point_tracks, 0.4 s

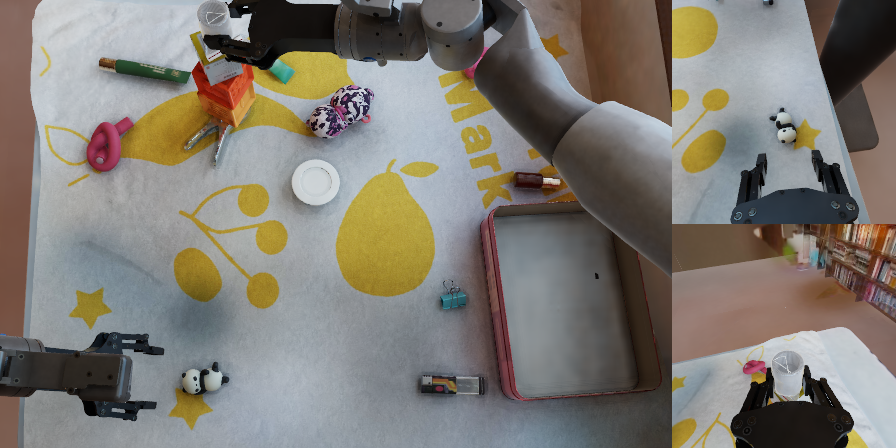R -128 -217 701, -96 -10 27, 17 -95 26, 31. L -218 178 743, 62 25 74, -8 96 -26, 54. Camera 846, 2 -25 -97
0: (323.8, 28.1, 0.669)
1: (214.2, 46.6, 0.694)
2: (224.4, 5.7, 0.707)
10: (50.2, 369.4, 0.653)
11: (143.8, 410.5, 0.733)
12: (153.4, 345.5, 0.752)

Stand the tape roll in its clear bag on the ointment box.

0: (313.6, 32.1, 0.681)
1: (207.2, 48.0, 0.708)
2: (216.0, 12.9, 0.719)
10: (50.0, 369.7, 0.653)
11: (143.8, 410.0, 0.733)
12: (153.1, 346.0, 0.752)
